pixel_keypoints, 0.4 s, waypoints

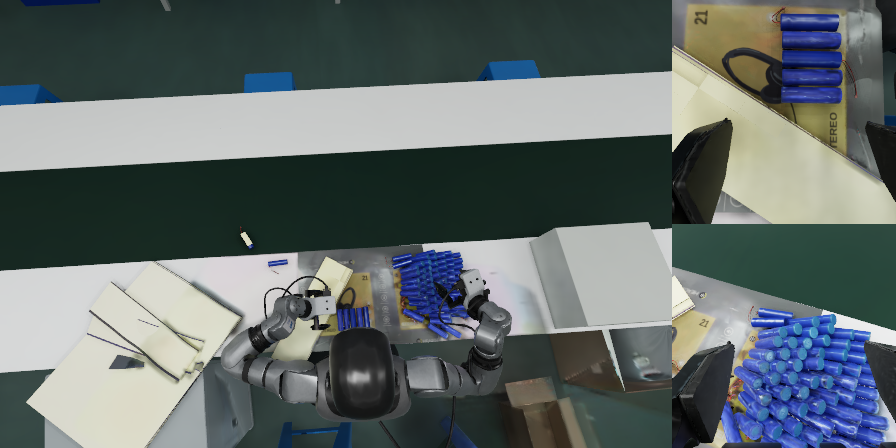R 322 155 911, -36 -45 82, 90 -38 19, 80. L -28 262 970, 57 26 78, 8 93 -37, 79. Camera 1104, 0 -36 -93

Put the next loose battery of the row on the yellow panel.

done
